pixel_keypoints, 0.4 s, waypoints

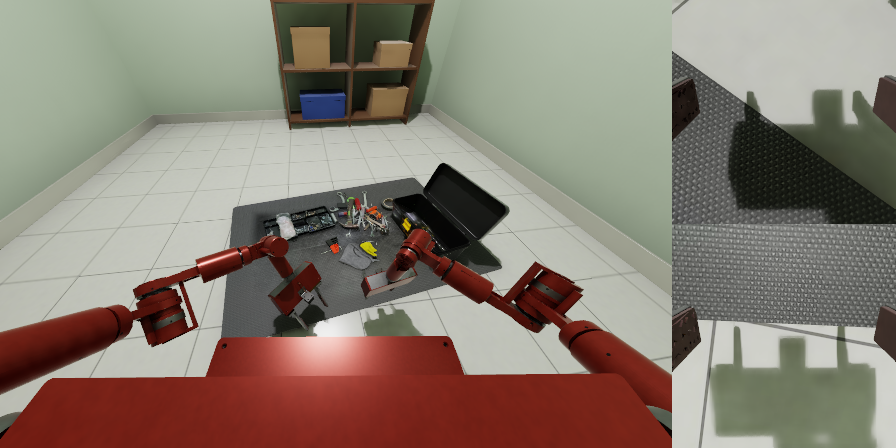R 158 251 782, -7 55 83, 95 -23 23, 94. L -71 312 728, 43 83 34, -62 55 -56, 94. Base. Camera 822, 0 -71 -71

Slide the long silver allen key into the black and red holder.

R551585500528608500556594500 L462597500 B518510489
